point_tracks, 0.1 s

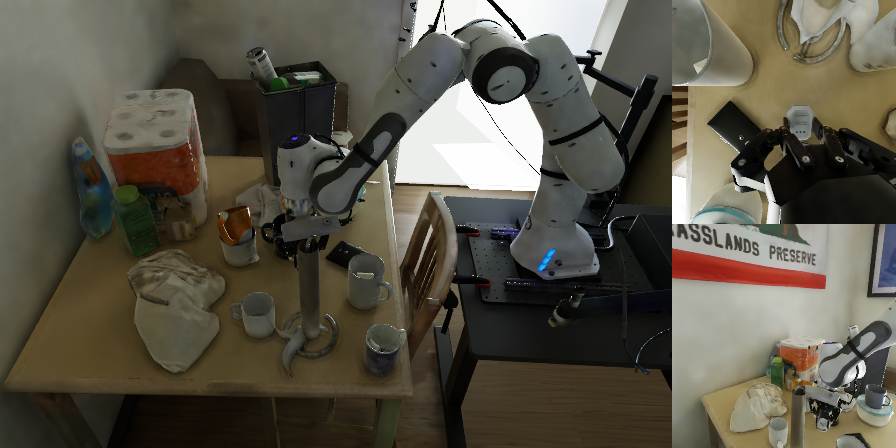R -81 95 1302, 3 81 59, -97 17 -19, 46. Camera 1000, 2 -75 -66
0: (301.3, 223.4, 1.231)
1: (317.0, 258.7, 1.308)
2: (292.0, 263.4, 1.296)

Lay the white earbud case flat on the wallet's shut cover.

0: (322.4, 219.0, 1.236)
1: (327.6, 255.8, 1.310)
2: (318.2, 257.3, 1.305)
